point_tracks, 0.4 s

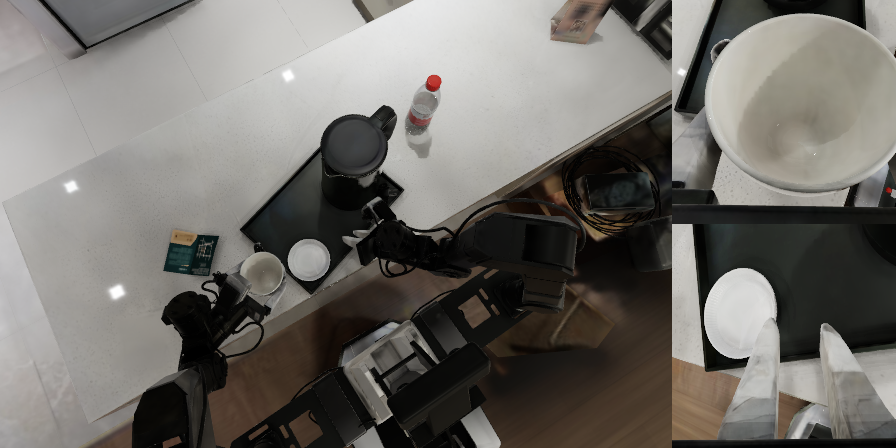R 39 29 880, -69 -16 70, 68 -46 57, 26. L -151 109 811, 53 -60 60, 81 56 -16, 89. Camera 955, 0 -23 -97
0: (395.3, 247.4, 0.795)
1: (346.3, 241.7, 0.866)
2: (359.6, 231.9, 0.893)
10: (223.6, 318.7, 0.739)
11: (284.5, 291.3, 0.803)
12: (243.7, 261.2, 0.820)

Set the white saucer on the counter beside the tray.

0: (389.5, 254.6, 0.796)
1: (341.1, 248.9, 0.867)
2: (354.2, 239.3, 0.893)
10: (219.4, 319.5, 0.732)
11: (273.4, 285.7, 0.798)
12: (247.7, 266.3, 0.807)
